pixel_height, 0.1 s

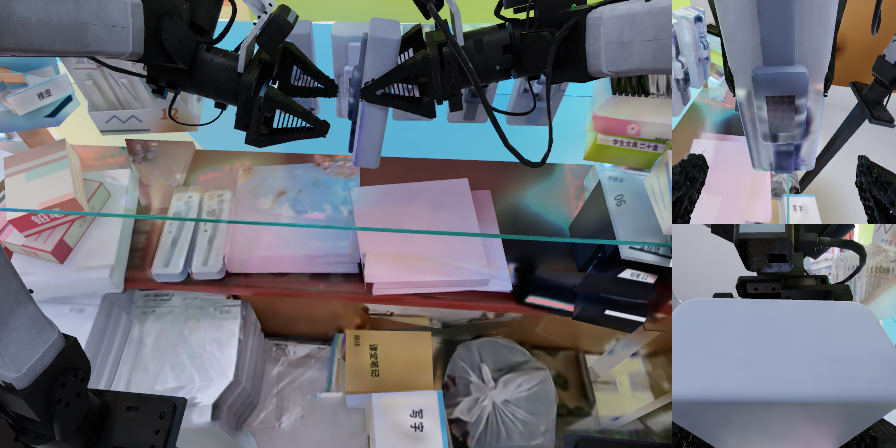R 24 342 428, -98 22 0, 6 27 96, 59. L -33 372 424, 95 28 -16, -9 -23 -97, 94. Camera 539, -4 82 57, 100 5 0

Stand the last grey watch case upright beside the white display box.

R373082197500500500482 L343114154497495503501
